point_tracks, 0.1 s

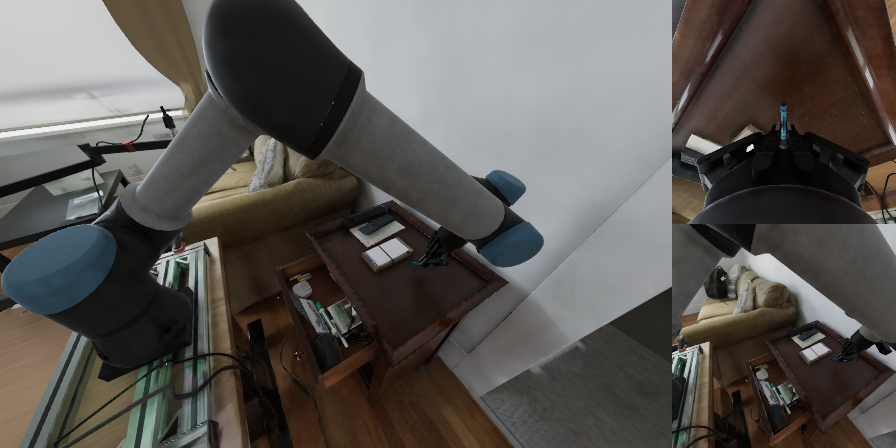R 275 112 625, -29 68 67, -25 63 -74, 8. Camera 547, -3 -77 -64
0: (452.3, 235.6, 0.544)
1: (425.7, 257.4, 0.635)
2: (426.3, 264.3, 0.615)

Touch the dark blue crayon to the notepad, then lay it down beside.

0: (454.9, 238.9, 0.545)
1: (426.8, 260.7, 0.633)
2: (427.3, 265.7, 0.619)
